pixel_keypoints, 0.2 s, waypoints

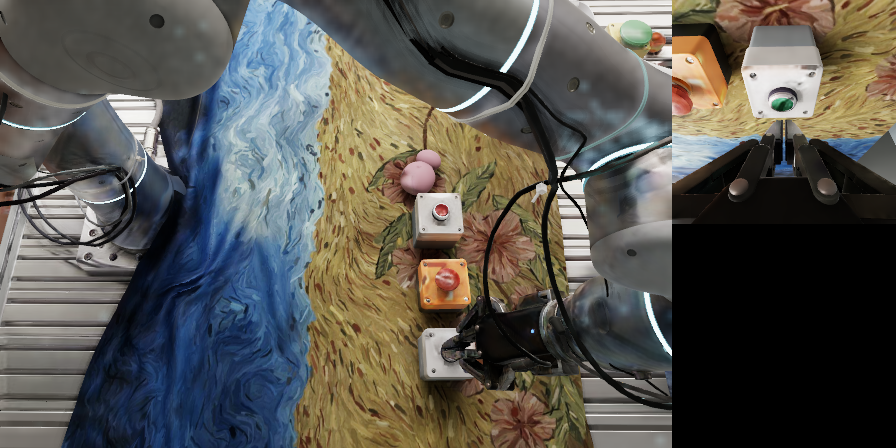R 164 181 705, -48 32 82, -1 93 -37, 0. Camera 842, -2 -37 -93

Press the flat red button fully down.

R683668478617677481618694483
